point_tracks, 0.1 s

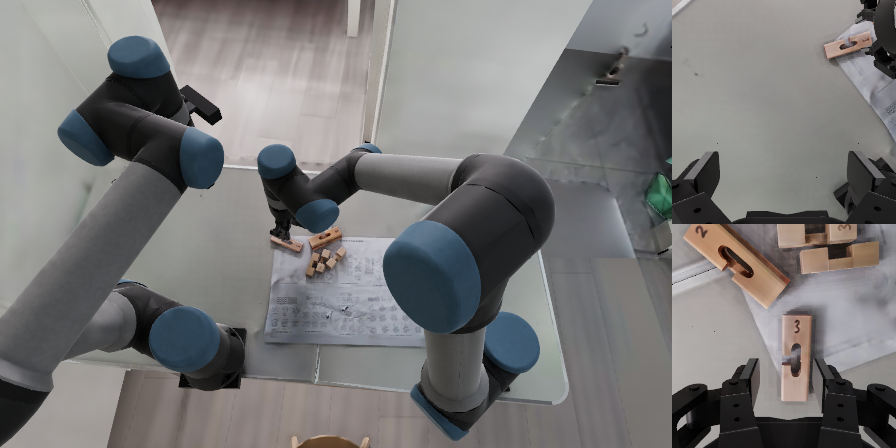R -120 11 1046, 0 48 88, -40 81 -44, 38. L -296 -109 840, -1 47 88, 75 59 -30, 85. Camera 1008, 0 -47 -88
0: (284.9, 204.2, 0.940)
1: (294.8, 219.2, 1.059)
2: (284.9, 237.1, 1.033)
10: (175.5, 133.7, 0.734)
11: (211.3, 186.1, 0.824)
12: (179.2, 158.8, 0.856)

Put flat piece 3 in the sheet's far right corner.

0: (280.3, 210.2, 0.960)
1: (290.7, 224.4, 1.078)
2: (280.6, 241.9, 1.053)
10: (175.5, 133.8, 0.734)
11: (211.3, 186.2, 0.824)
12: (179.2, 158.9, 0.856)
